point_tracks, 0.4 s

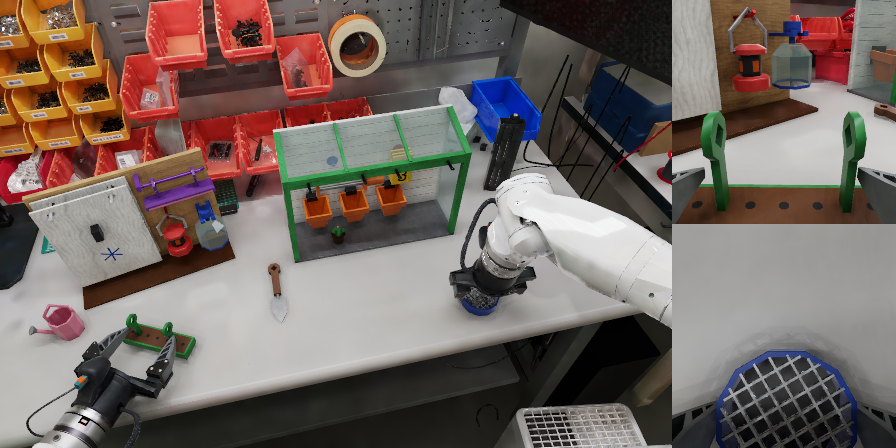R 279 143 892, 2 51 86, 100 -6 1, 68. L -332 203 825, 27 -59 76, 96 17 -21, 82. Camera 774, -3 -69 -73
0: (498.2, 272.2, 0.789)
1: (458.2, 299.8, 0.892)
2: (503.6, 297.2, 0.893)
10: (106.0, 397.2, 0.734)
11: (175.1, 344.7, 0.815)
12: (124.7, 331.8, 0.836)

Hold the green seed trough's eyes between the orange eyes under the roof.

0: (498.0, 271.9, 0.789)
1: (468.7, 299.0, 0.892)
2: (492.9, 297.6, 0.892)
10: (109.3, 394.9, 0.741)
11: (177.7, 343.0, 0.821)
12: (127.3, 330.3, 0.843)
